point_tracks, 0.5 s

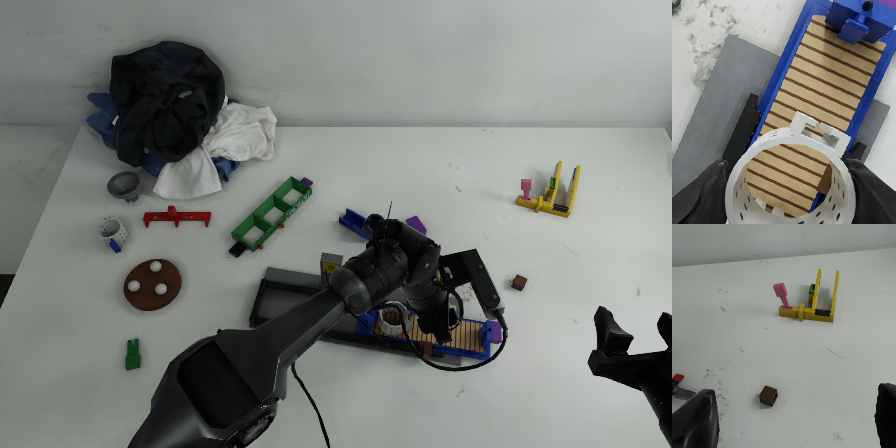R 349 114 545, 11 -50 86, 99 9 -8, 63. L 157 135 737, 34 46 82, 24 80 -55, 46. Camera 774, 0 -57 -82
0: (691.9, 409.4, 0.442)
1: (599.1, 318.5, 0.548)
2: (673.8, 326.2, 0.541)
10: (421.7, 282.7, 0.638)
11: (443.9, 329.3, 0.719)
12: (428.9, 291.1, 0.755)

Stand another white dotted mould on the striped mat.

0: (691.9, 409.4, 0.442)
1: (598.6, 318.5, 0.548)
2: (674.3, 326.3, 0.541)
10: (420.9, 284.8, 0.642)
11: (441.5, 328.3, 0.725)
12: (428.5, 296.3, 0.756)
